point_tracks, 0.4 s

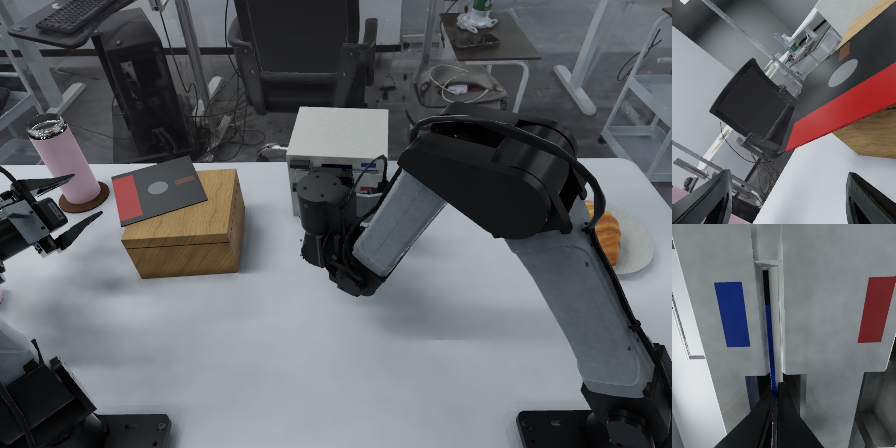R 1 -93 725, 10 -70 71, 1 71 70, 2. L -404 -41 689, 61 -54 58, 51 83 23, 67. Camera 563, -2 -70 -71
0: (328.2, 217.4, 0.640)
1: (336.4, 162.2, 0.717)
2: (336.6, 172.7, 0.732)
10: (-1.5, 240.5, 0.619)
11: (96.8, 220.9, 0.699)
12: (61.4, 174.5, 0.679)

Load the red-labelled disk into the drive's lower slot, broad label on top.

0: (327.0, 217.3, 0.644)
1: (335.2, 160.0, 0.718)
2: (335.5, 175.2, 0.740)
10: (6.0, 241.4, 0.629)
11: (101.1, 222.2, 0.713)
12: (69.8, 175.5, 0.677)
